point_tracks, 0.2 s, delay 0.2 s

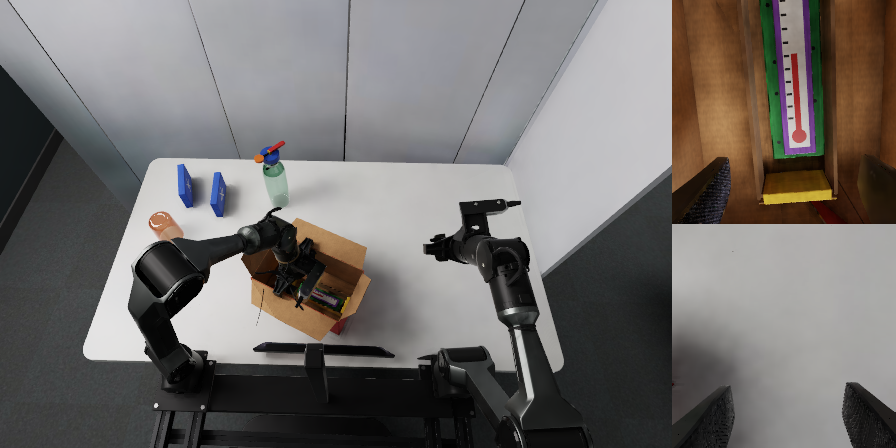R 255 41 809, -2 -4 100, 100 -5 2, 59. L -92 144 976, 14 57 81, -43 77 -46, 69. Camera 978, 0 -51 -86
0: (475.6, 249.3, 0.689)
1: (435.5, 244.1, 0.809)
2: (471.9, 242.2, 0.810)
10: (289.5, 256.6, 0.879)
11: (292.4, 294.1, 0.955)
12: (308.7, 265.2, 0.997)

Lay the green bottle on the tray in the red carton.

0: (475.5, 249.3, 0.689)
1: (435.4, 244.0, 0.809)
2: (472.0, 242.2, 0.810)
10: (287.6, 251.2, 0.853)
11: (290.8, 290.2, 0.930)
12: (307.8, 260.6, 0.971)
